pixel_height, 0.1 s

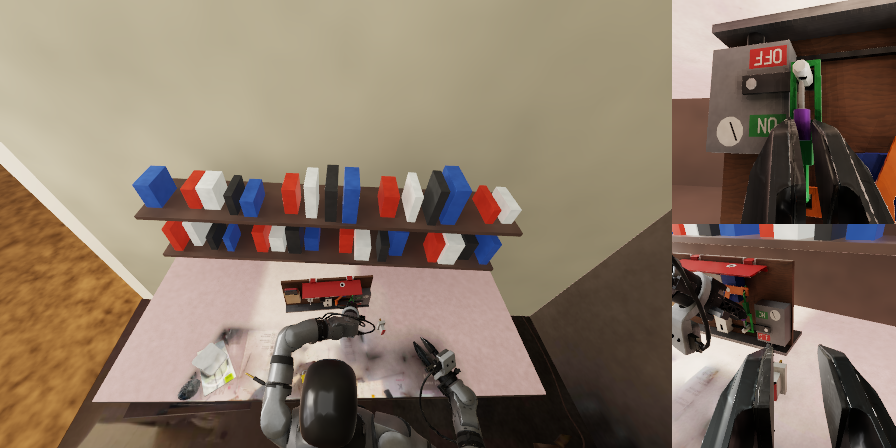R 292 837 292, -49 4 87, 87 1 49, 23. L 90 925 465, 13 64 76, -99 1 16, 9. Camera 1021, 2 72 70, 100 -3 0

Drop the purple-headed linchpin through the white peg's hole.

R420343183500500500501 L352304096501500500491
